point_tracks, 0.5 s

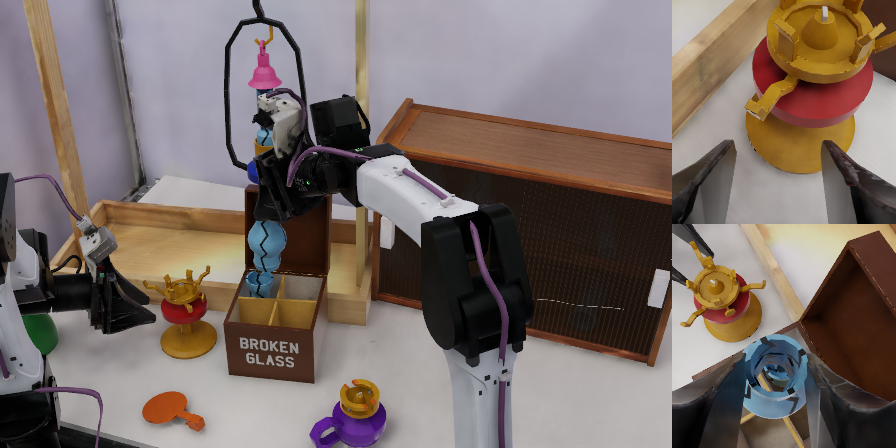R -101 -28 1144, -72 6 69, 60 -43 67, 33. L -309 131 1255, 90 -4 43, 40 47 -79, 47. Camera 884, 0 -83 -55
0: (325.9, 198.5, 1.061)
1: (255.4, 212.6, 1.126)
2: (279.3, 197.7, 1.162)
10: (66.5, 312.2, 1.203)
11: (148.9, 317.1, 1.228)
12: (140.4, 294.1, 1.281)

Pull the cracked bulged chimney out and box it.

0: (345.6, 208.1, 1.067)
1: (292.5, 211.9, 1.159)
2: (302.9, 207.1, 1.170)
10: (53.8, 307.2, 1.200)
11: (132.2, 300.8, 1.256)
12: (128.4, 294.1, 1.271)
